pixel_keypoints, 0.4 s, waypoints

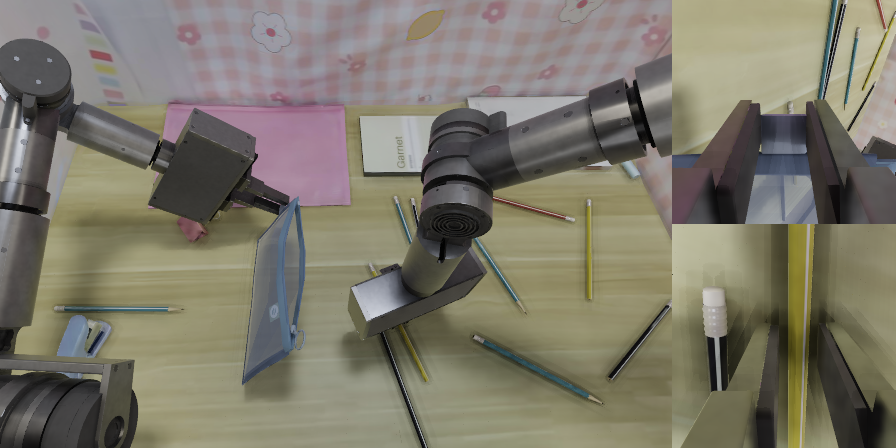R 91 138 584, -2 49 87, 92 -33 20, 13. L -87 -31 591, 80 33 49, 59 -54 -60, 16. Camera 586, 2 -49 -87

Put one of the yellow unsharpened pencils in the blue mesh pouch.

R577599500556646502568638497 L362420500444463508438475492
